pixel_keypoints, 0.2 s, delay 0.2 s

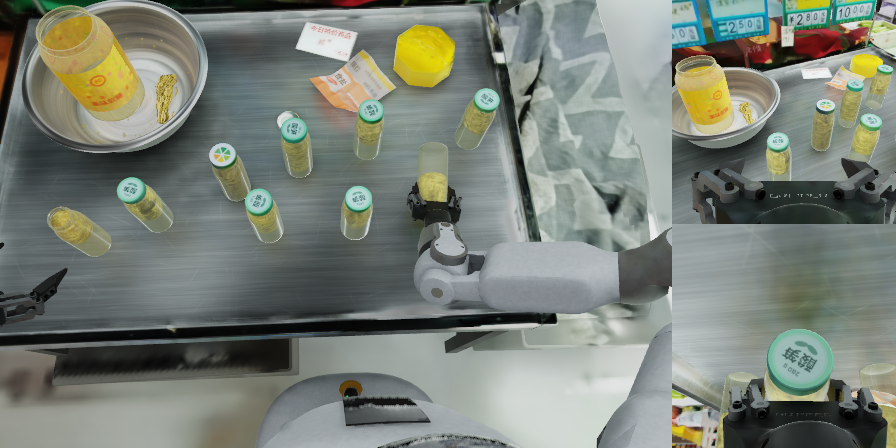R 203 -79 1046, 8 -55 83, -100 -9 4, 62. L -425 45 698, 28 -52 80, 93 34 -11, 102. Camera 1015, 0 -34 -94

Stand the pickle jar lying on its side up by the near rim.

R601485477606444483587440482
